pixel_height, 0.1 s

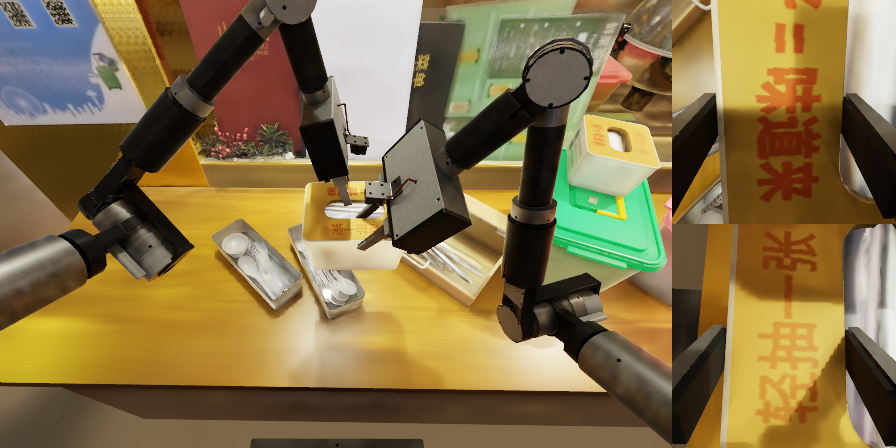R 43 382 311, -53 84 8, -1 -10 99, 46. L 16 382 400, 26 96 -11, 0 -11 -99, 46. Base. Head 0 50. Camera 734, 0 77 64, 100 0 0

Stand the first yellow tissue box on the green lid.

R365229352500500500455 L347189354500499500454 B500500500
